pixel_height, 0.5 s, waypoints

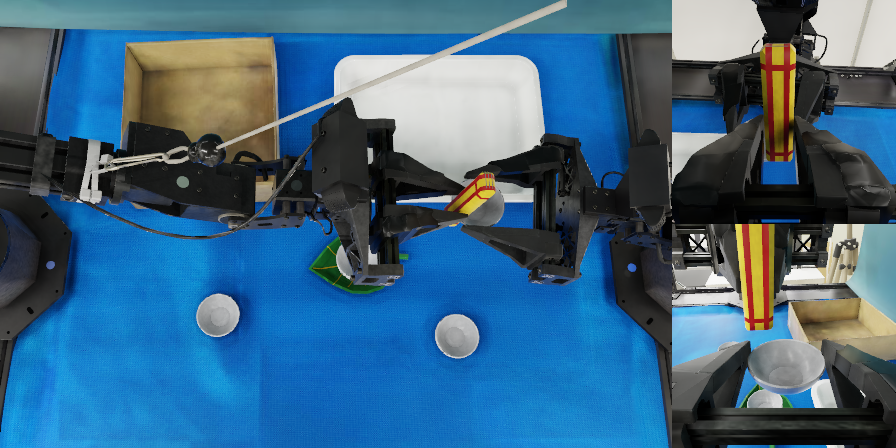R 149 587 197, -99 0 12, 12 1 99, 53. L 114 539 179, 99 17 2, 2 -2 -100, 21. Camera 798, 0 96 28, 100 0 0

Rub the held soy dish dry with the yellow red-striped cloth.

R478203210500500500459 L477190263502498488479
